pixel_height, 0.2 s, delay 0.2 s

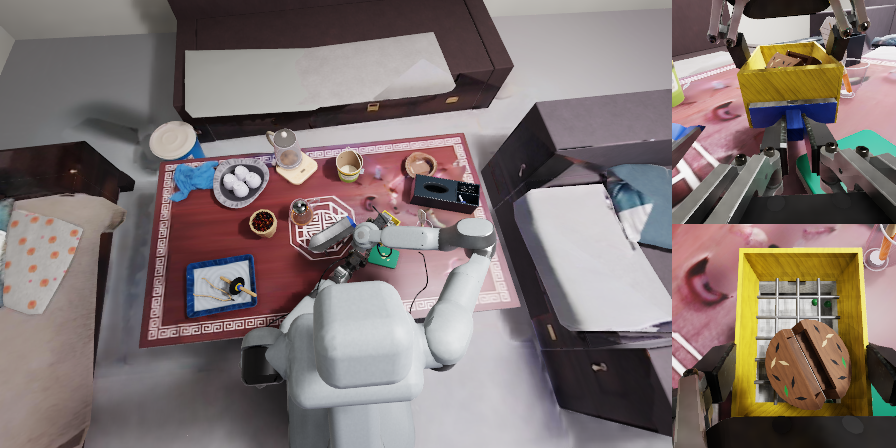R 203 1302 500, 33 87 38, 76 0 -65, 86. L 151 1317 438, 63 22 75, 77 0 -64, 13. Camera 1411, 0 93 37, 100 0 0

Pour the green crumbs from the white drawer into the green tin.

R383228109500500500459 L362253095500500500487
